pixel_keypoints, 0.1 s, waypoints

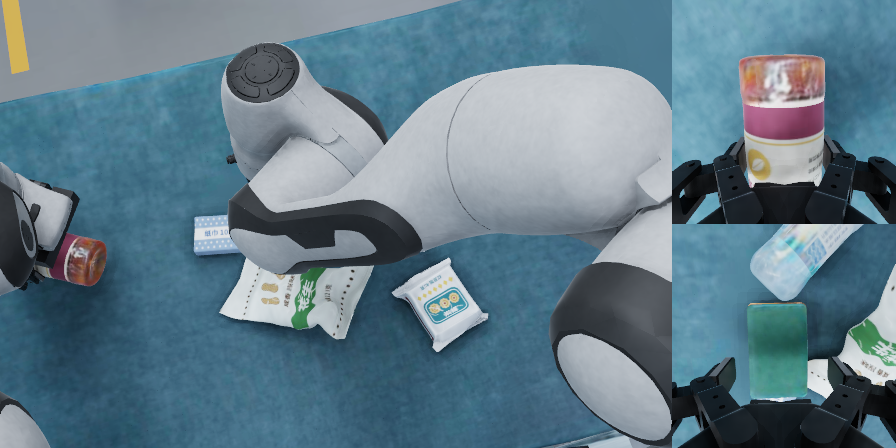R -74 -28 981, -2 34 94, 30 90 -32, 81. L -396 37 992, -2 33 94, -24 91 -33, 61. Camera 1010, 0 -32 -95

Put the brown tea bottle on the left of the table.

R439407504436412503456511505 L182493530212556534223515520
